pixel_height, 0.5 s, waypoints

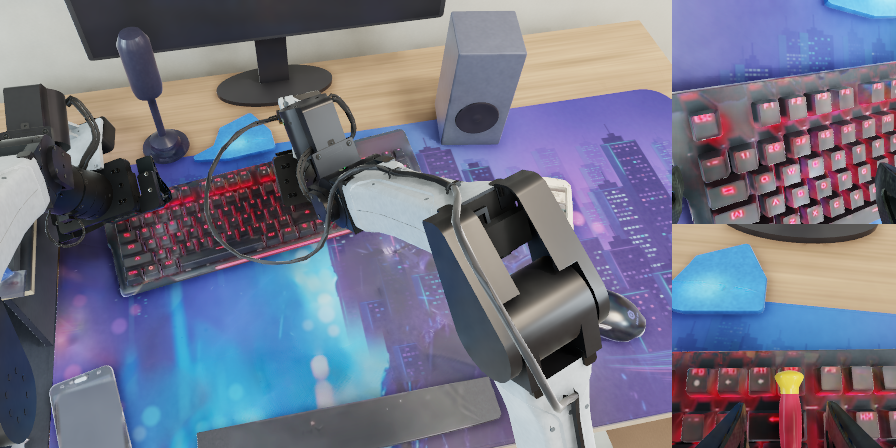R -45 677 570, -24 65 72, 95 0 32, 39. L -271 668 491, 22 85 47, 94 -32 15, 98. Camera 751, 0 82 57, 100 0 0

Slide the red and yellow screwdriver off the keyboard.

R307182041496501499499 L131205084500500500501
